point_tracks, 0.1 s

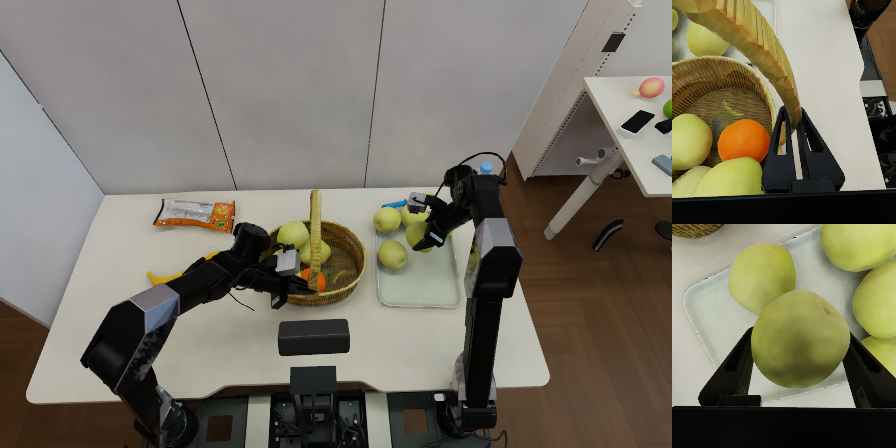R 216 32 1002, -45 41 79, 37 -72 59, 72. L -55 143 859, 86 29 43, 1 82 -57, 8. Camera 941, 1 -57 -82
0: (452.2, 216.6, 0.907)
1: (415.6, 250.2, 0.975)
2: (424.3, 223.8, 1.029)
10: (259.4, 276.7, 0.808)
11: (310.6, 295.0, 0.851)
12: (311.0, 283.3, 0.867)

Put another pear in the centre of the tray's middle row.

0: (454.0, 216.3, 0.911)
1: (418.5, 247.1, 0.984)
2: (425.2, 226.7, 1.027)
10: (259.4, 276.7, 0.808)
11: (310.6, 293.4, 0.853)
12: (310.9, 285.1, 0.865)
